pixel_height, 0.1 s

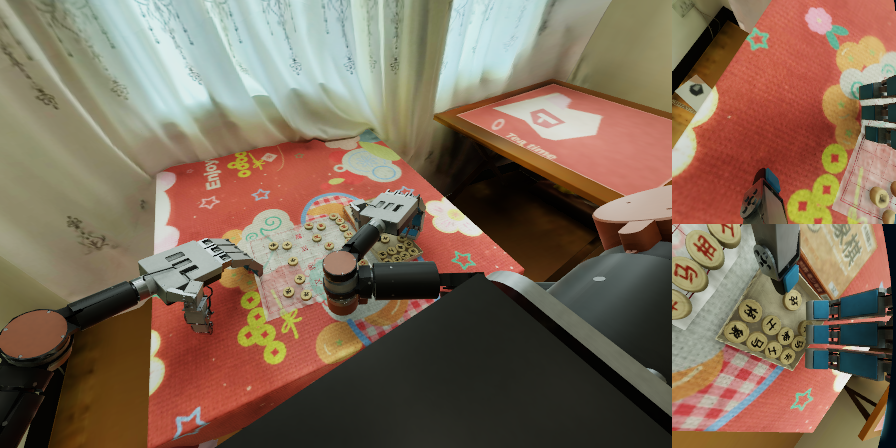R 142 584 529, 16 98 -9, -92 12 -37, 23, tips -99 -67 135, -93 -102 130, -67 -118 126, -41 -133 122. L -279 581 305, -19 97 -15, 10 17 98, 145, tips -104 36 147, -159 208 125, -127 221 126, -95 234 127. Base. Head -32 46. Camera 613, 0 72 70, 100 0 0

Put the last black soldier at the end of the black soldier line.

R387235026504499500504t500500500i500501500m500501500r500501500 L216306032500500500499t499500500m500500500r500500500 B500500500
